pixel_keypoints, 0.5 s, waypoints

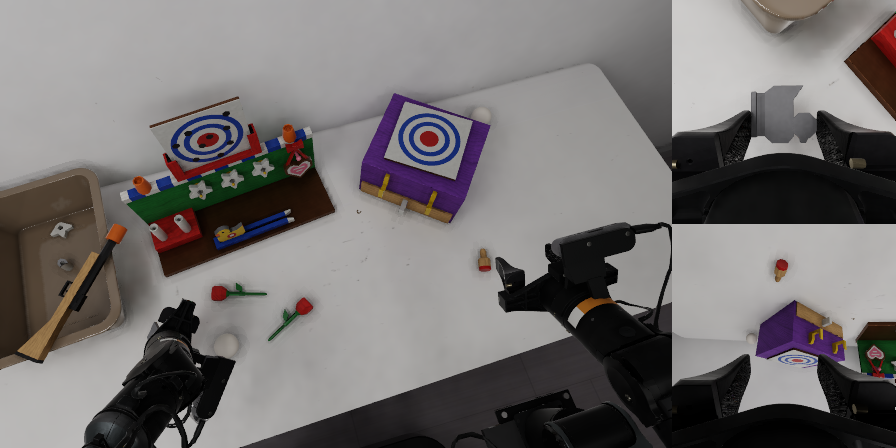R 266 50 599, -13 -40 91, -97 25 -3, 66. L -262 182 671, -37 7 93, 35 -91 20, 56. Camera 767, 0 -39 -92

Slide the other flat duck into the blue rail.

R684663544627552499587614477 L338758399387647391366694448
